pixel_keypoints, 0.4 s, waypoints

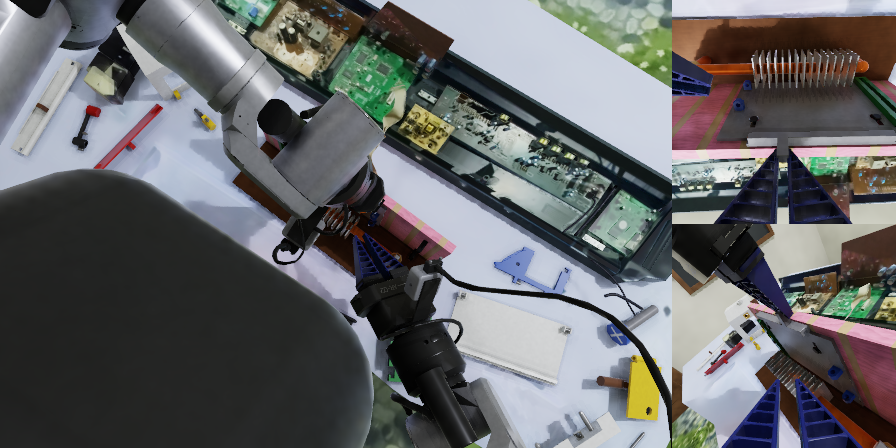R 40 24 851, -41 -84 36, 84 -19 52, 16. L 22 -65 841, 11 3 99, -79 -60 11, 10. Camera 989, 0 -18 -98

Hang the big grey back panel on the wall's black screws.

R562631500515528499537521501 L508418494510427494521439495
